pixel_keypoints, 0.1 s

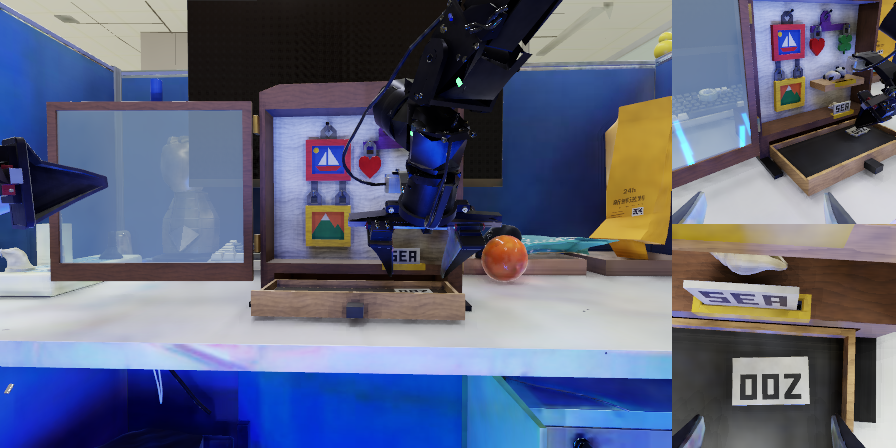R 99 56 526, -1 80 59, 100 1 0, 60. L -223 -35 371, 58 -9 81, 81 1 -59, 55. Camera 124, 0 -100 -3

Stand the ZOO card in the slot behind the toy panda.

R593452511549573512609573512 L095443500265435496223442504
